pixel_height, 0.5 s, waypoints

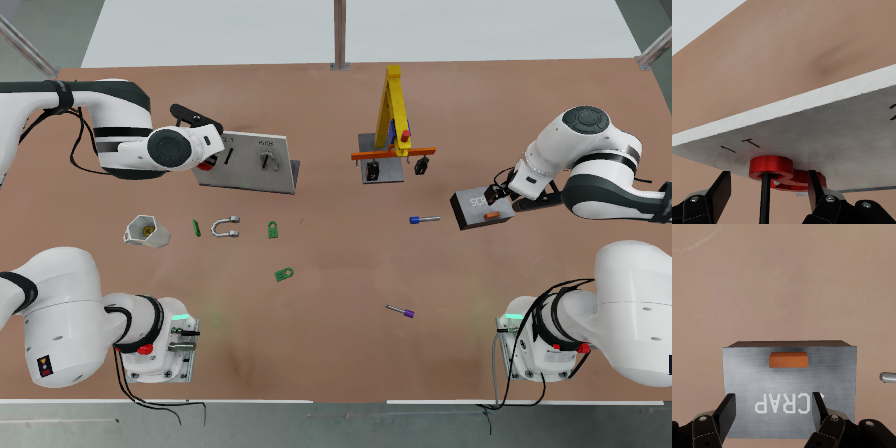R 470 813 383, 2 100 1, -98 2 -18, 68. L -420 754 513, -30 80 52, 87 46 -20, 67. Camera 935, -1 93 36, 100 1 0

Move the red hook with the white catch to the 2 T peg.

R501199122500500500501 L195151180500500501501
